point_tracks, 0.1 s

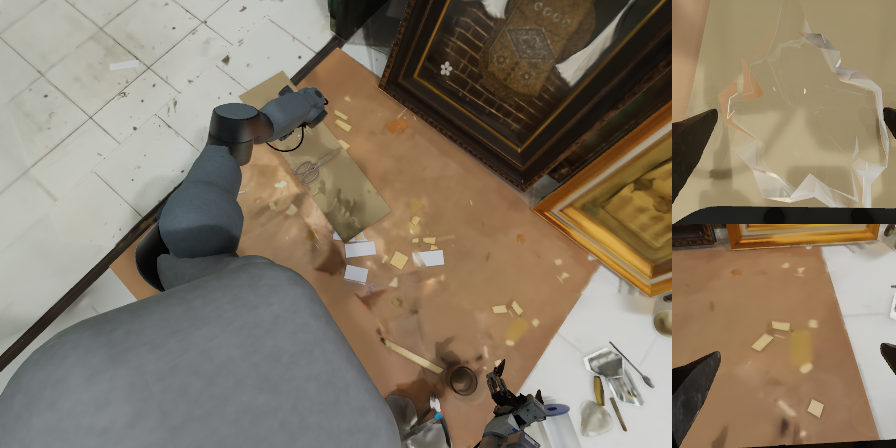R 460 373 891, 57 -44 70, 74 65 -19, 101. L -173 -349 1332, -31 0 95, 66 -72 22, 101. Camera 1199, 0 -28 -96
0: (510.5, 413.5, 0.807)
1: (501.3, 356.8, 0.902)
2: (542.3, 392.4, 0.879)
10: (295.9, 120.9, 1.217)
11: (300.6, 119.2, 1.345)
12: (278.0, 140.7, 1.319)

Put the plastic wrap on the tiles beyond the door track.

10: (295.5, 120.7, 1.223)
11: (299.6, 119.1, 1.349)
12: (278.0, 140.1, 1.324)
